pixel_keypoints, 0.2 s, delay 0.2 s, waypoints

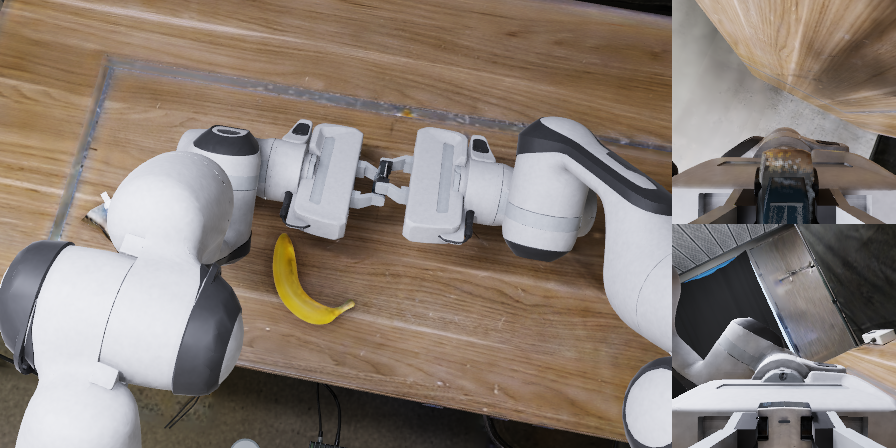R 69 -67 1177, -98 -17 5, 16 -72 68, 27. L 61 -52 1195, 98 17 -4, 15 -71 69, 27. Camera 1285, 0 -30 -95

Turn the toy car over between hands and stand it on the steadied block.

R633450499545461488553399511 L461426499544439492542453507
